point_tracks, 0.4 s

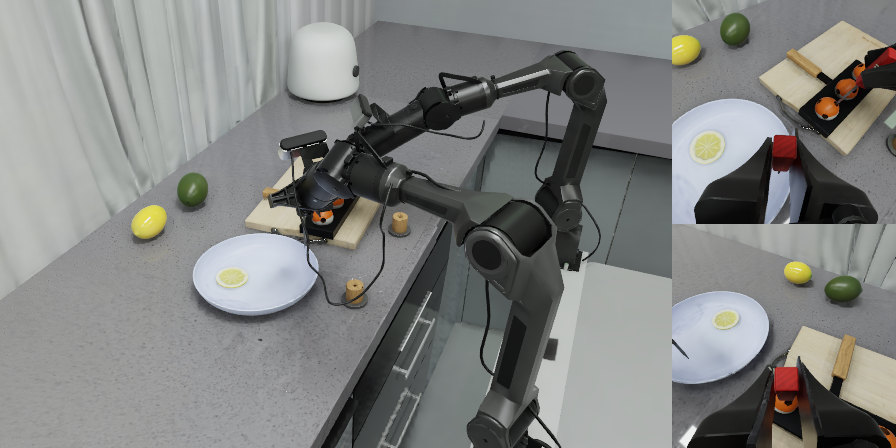R -2 -105 1218, -84 48 24, -11 -59 80, 13. L -54 -36 1101, -30 18 94, 92 -21 34, 13. Camera 747, 0 -83 -56
0: (390.7, 133.7, 1.190)
1: (335.7, 171.8, 1.205)
2: (333.8, 162.5, 1.231)
10: (324.3, 185.2, 0.988)
11: (313.1, 200.4, 1.106)
12: (294.6, 204.4, 1.095)

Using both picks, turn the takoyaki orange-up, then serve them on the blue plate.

0: (391.9, 136.7, 1.186)
1: (336.9, 173.8, 1.206)
2: (335.5, 168.1, 1.222)
10: (324.4, 185.3, 0.988)
11: (309.6, 201.2, 1.104)
12: (298.4, 203.6, 1.097)
